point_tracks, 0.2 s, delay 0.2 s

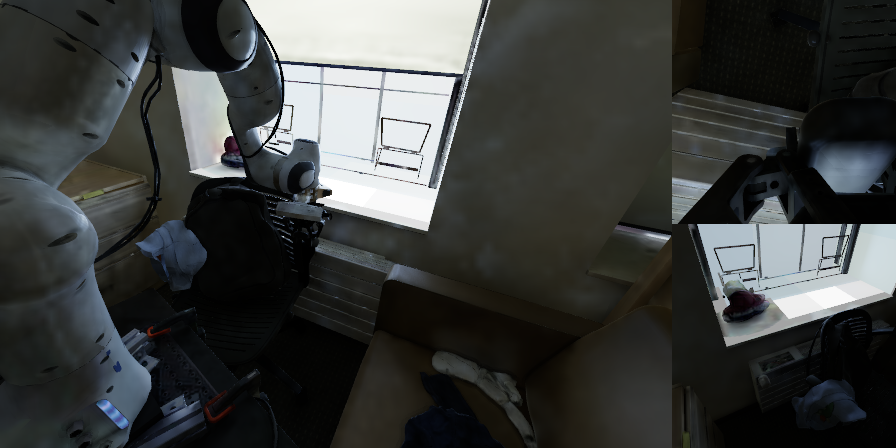R -113 61 946, -8 86 50, -98 -16 11, 49. Camera 498, 7 -87 -48
0: (304.1, 211.0, 0.885)
1: (312.9, 243.3, 0.942)
2: (293.7, 239.9, 0.950)

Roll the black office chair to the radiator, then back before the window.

0: (313.4, 224.4, 0.848)
1: (316.7, 256.2, 0.906)
2: (307.7, 255.6, 0.905)
